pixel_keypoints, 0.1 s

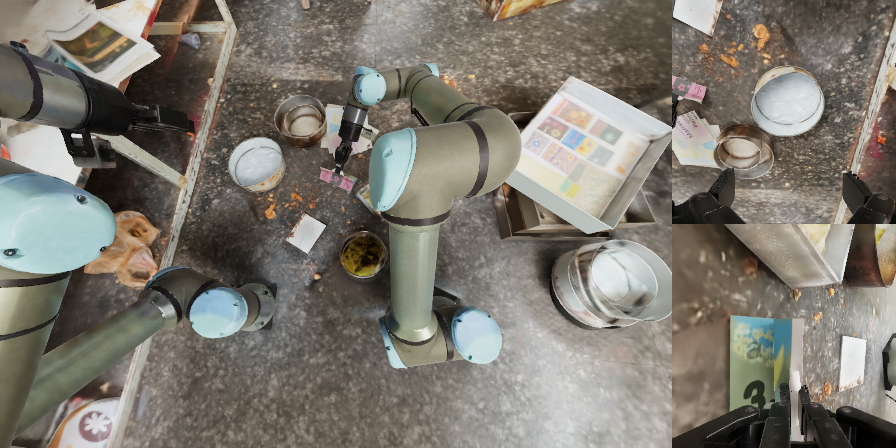R 10 -204 820, -28 84 47, -33 38 -87, 9. L -338 -200 449, 9 -21 97, -100 -6 8, 88. Camera 783, -5 -28 -96

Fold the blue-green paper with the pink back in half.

R513371510504419503502419515
